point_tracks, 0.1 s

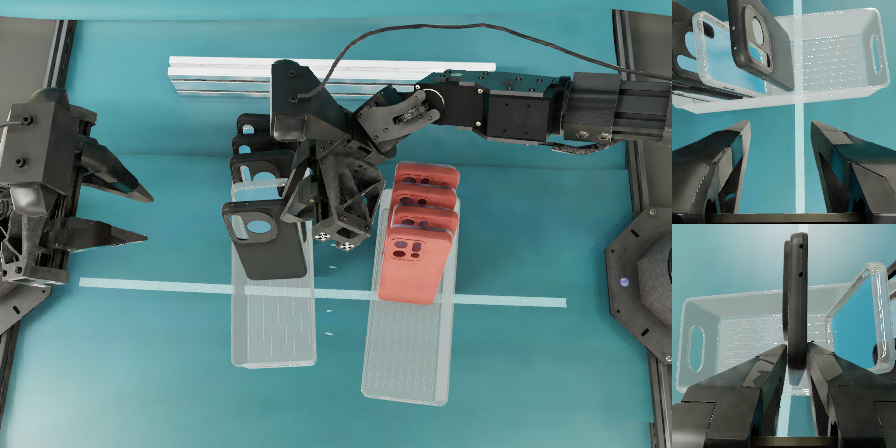R -49 -18 638, -65 45 61, -6 -83 55, 9. L -190 -9 559, 65 24 72, -5 96 -27, 34. Camera 790, -2 -28 -96
0: (367.0, 148.2, 0.565)
1: (290.5, 218.1, 0.630)
2: (290.1, 196.0, 0.646)
10: (-1.5, 177.7, 0.472)
11: (130.0, 242.6, 0.552)
12: (138.1, 188.0, 0.566)

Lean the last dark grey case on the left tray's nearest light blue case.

0: (365.2, 144.4, 0.561)
1: (286.4, 209.7, 0.628)
2: (286.2, 194.3, 0.639)
10: (6.1, 178.7, 0.474)
11: (135.0, 244.7, 0.554)
12: (143.2, 189.5, 0.569)
